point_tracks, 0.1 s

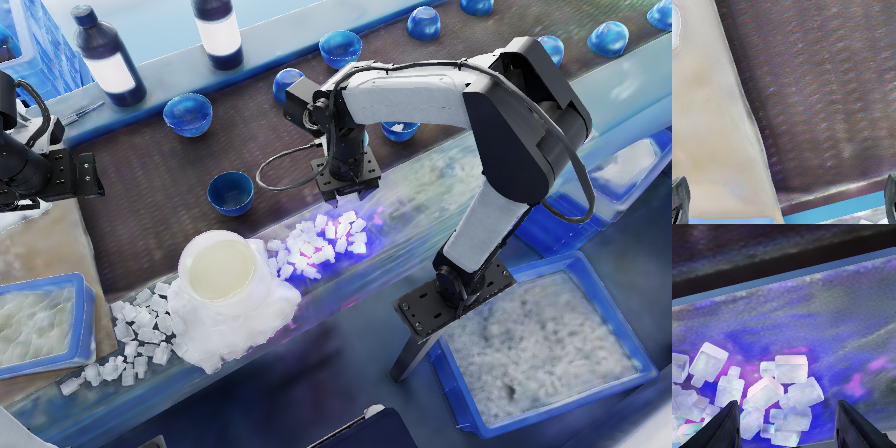R 19 -47 771, 3 50 87, 95 -27 13, 47. L -428 -45 682, -5 26 96, 97 -20 11, 97. Camera 712, 0 -49 -87
0: (345.7, 155.2, 0.667)
1: (328.4, 202.9, 0.767)
2: (364.0, 192.9, 0.775)
10: (15.9, 165.9, 0.566)
11: (104.4, 188.7, 0.688)
12: (27.2, 202.7, 0.676)

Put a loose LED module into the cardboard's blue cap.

0: (346.8, 156.3, 0.669)
1: (327.9, 203.6, 0.769)
2: (363.8, 193.6, 0.779)
10: (15.9, 165.9, 0.566)
11: (104.5, 188.6, 0.688)
12: (27.0, 202.6, 0.676)
